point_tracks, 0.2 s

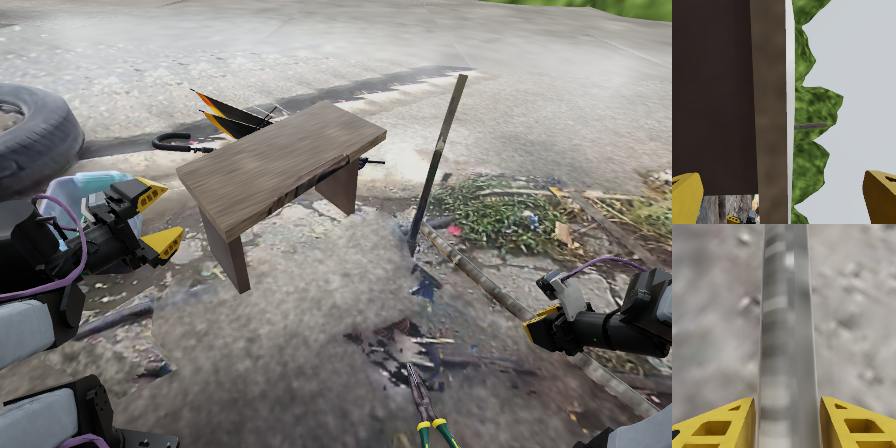R 384 191 632, -40 16 90, 84 -32 43, 28. L -271 -19 523, 59 -51 63, 1 -77 -64, 76. Camera 556, 4 -76 -65
0: (604.7, 331.1, 0.524)
1: (526.7, 328.3, 0.622)
2: (541.0, 317.2, 0.643)
10: (87.2, 254.4, 0.448)
11: (156.8, 186.6, 0.493)
12: (176.1, 234.4, 0.554)

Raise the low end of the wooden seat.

0: (626.7, 333.0, 0.502)
1: (546.5, 326.2, 0.606)
2: (552.5, 321.5, 0.614)
10: (93.9, 251.6, 0.455)
11: (162.8, 186.6, 0.501)
12: (180.3, 231.1, 0.559)
